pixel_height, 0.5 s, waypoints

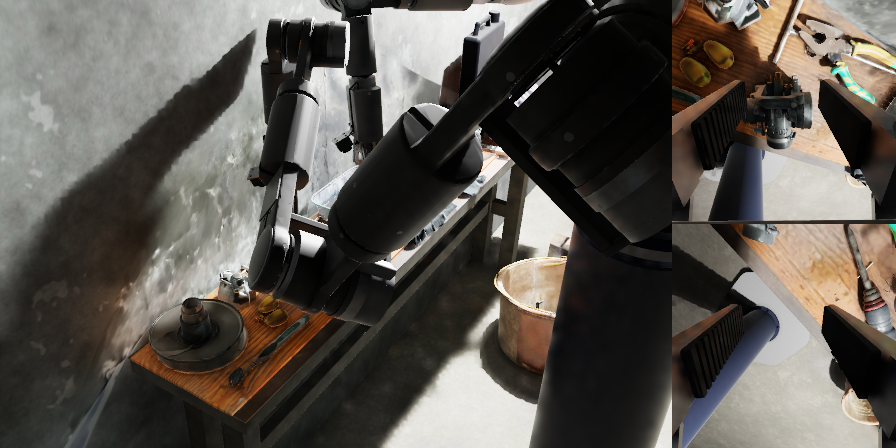R 57 648 1050, 9 96 -25, -18 27 95, 56. L -78 661 987, 0 99 15, 12 -15 98, 52. Camera 774, 0 55 84, 100 0 0

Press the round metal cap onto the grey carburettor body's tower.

R373204126500500500502 L288229118500500500501
